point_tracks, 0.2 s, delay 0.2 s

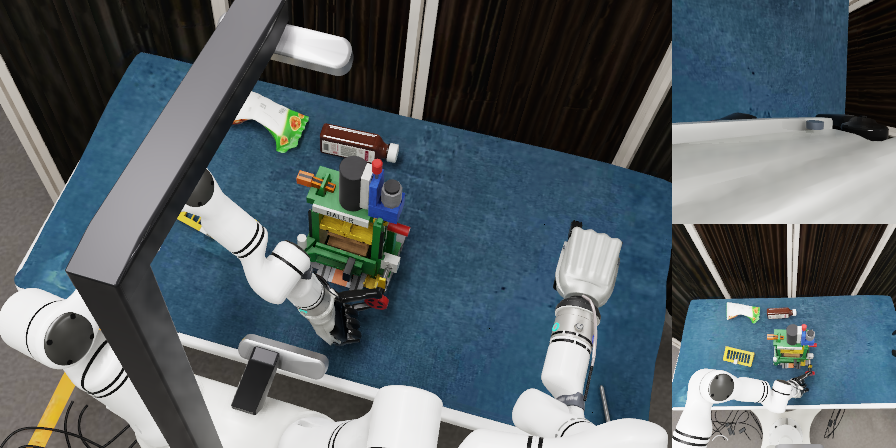R 363 53 1377, -14 -4 99, 27 -96 0, 51, tips -14 68 142, -26 134 141, -27 81 80, -45 84 77, -63 89 72. L 66 137 1572, 88 -29 38, -24 41 88, 41, tips 12 72 142, 25 130 141, 30 85 81, 49 88 78, 67 93 74. Camera 1502, 0 -50 -87
0: (601.1, 263.6, 1.258)
1: (561.3, 279.4, 1.377)
2: (573.5, 235.6, 1.377)
3: (-0.014, 0.068, 0.142)
4: (-0.026, 0.134, 0.141)
5: (-0.027, 0.081, 0.080)
6: (-0.045, 0.084, 0.077)
7: (-0.063, 0.089, 0.072)
10: (313.2, 322.7, 1.527)
11: (368.0, 306.0, 1.599)
12: (377.4, 294.5, 1.545)
13: (0.012, 0.072, 0.142)
14: (0.025, 0.130, 0.141)
15: (0.030, 0.085, 0.081)
16: (0.049, 0.088, 0.078)
17: (0.067, 0.093, 0.074)

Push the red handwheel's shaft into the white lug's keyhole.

0: (601.3, 263.6, 1.258)
1: (560.9, 281.2, 1.377)
2: (574.0, 233.8, 1.377)
3: (-0.014, 0.069, 0.142)
10: (315.0, 318.3, 1.531)
11: (371.2, 299.6, 1.593)
12: (377.3, 292.0, 1.558)
14: (0.025, 0.130, 0.140)
